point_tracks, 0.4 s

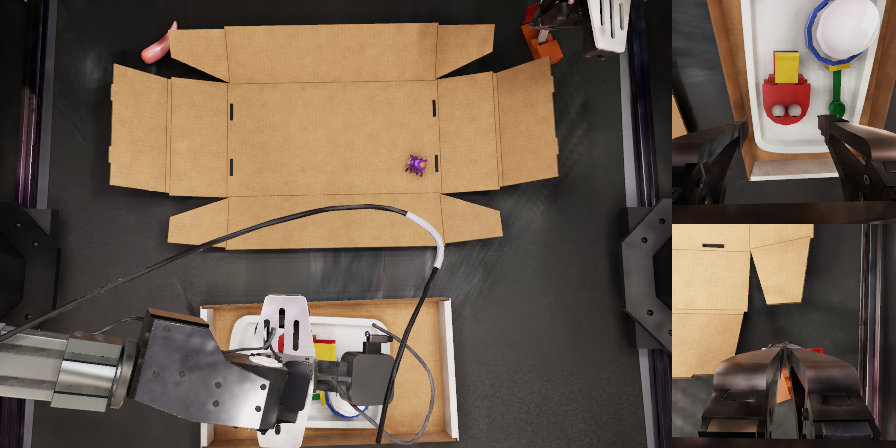R 254 -253 657, -42 6 91, -3 -100 5, 0. L -58 157 625, -2 11 99, -4 99 -11, 61. Camera 717, 0 -12 -99
0: (625.2, -23.2, 0.549)
1: (537.8, 31.1, 0.657)
2: (537.1, 15.6, 0.658)
10: (278.5, 371.7, 0.506)
11: (286.3, 389.4, 0.620)
12: (289.4, 320.8, 0.629)

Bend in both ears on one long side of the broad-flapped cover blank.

0: (625.4, -23.2, 0.549)
1: (537.9, 31.3, 0.657)
2: (537.1, 15.8, 0.658)
10: (234.8, 313.4, 0.478)
11: (262.1, 338.7, 0.593)
12: (264.4, 276.7, 0.601)
